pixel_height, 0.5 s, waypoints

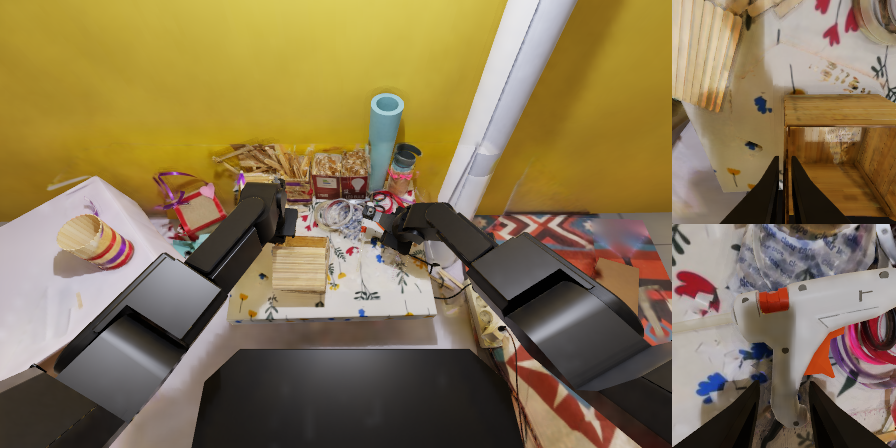R 126 695 360, -24 93 28, 40 -16 90, 37. L -142 621 316, -1 100 0, 100 1 -7, 9. Base. Camera 721, -1 87 50, 100 1 0

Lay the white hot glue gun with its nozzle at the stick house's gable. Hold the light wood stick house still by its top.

R389237026500500500463 L279240100500500500491 B500500500
